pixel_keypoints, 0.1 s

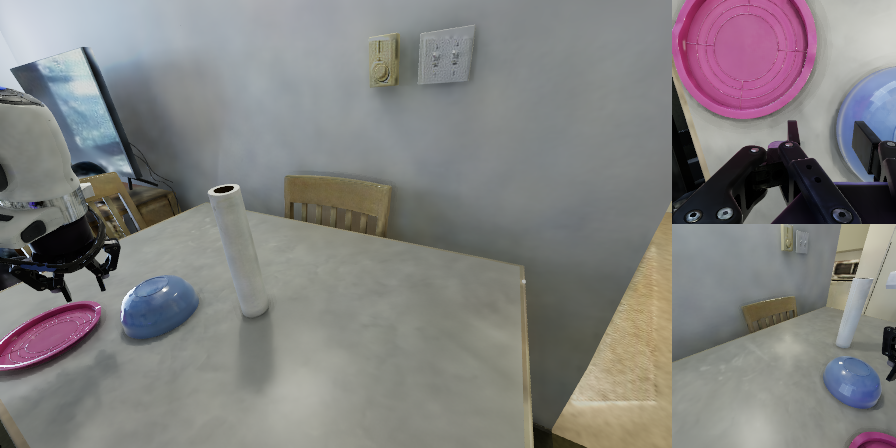R -473 121 518, -20 81 55, 74 -25 62, 43. Camera 429, -8 -89 -45

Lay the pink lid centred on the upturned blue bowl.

R237508604235592578272576569
